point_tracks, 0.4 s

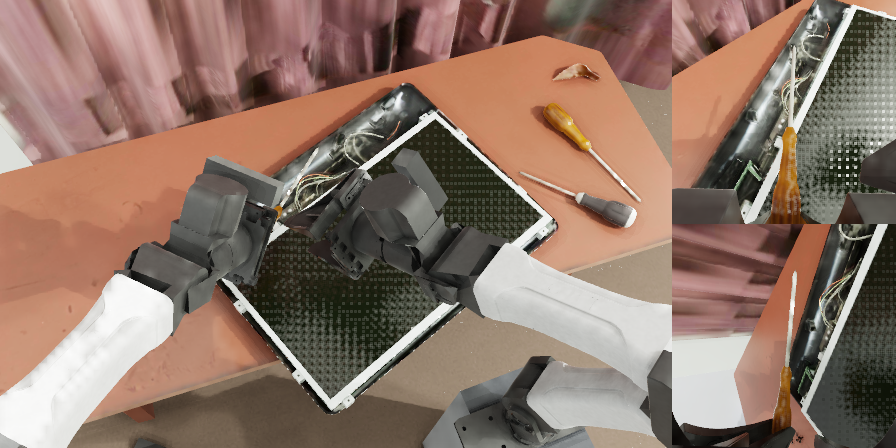R -41 17 894, -62 -26 74, 50 59 63, 55. L -118 42 930, 27 -23 94, 91 38 -17, 20. Camera 973, 0 -44 -90
0: (363.9, 265.8, 0.805)
1: (288.2, 220.0, 0.870)
2: (319.1, 253.7, 0.918)
10: (209.7, 282.0, 0.818)
11: (262.2, 260.6, 0.927)
12: (235.8, 249.1, 0.934)

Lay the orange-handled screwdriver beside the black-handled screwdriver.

0: (363.9, 265.8, 0.805)
1: (286.8, 218.5, 0.868)
2: (320.3, 255.0, 0.920)
10: (210.7, 278.2, 0.811)
11: (258.7, 252.9, 0.920)
12: (245.6, 247.0, 0.923)
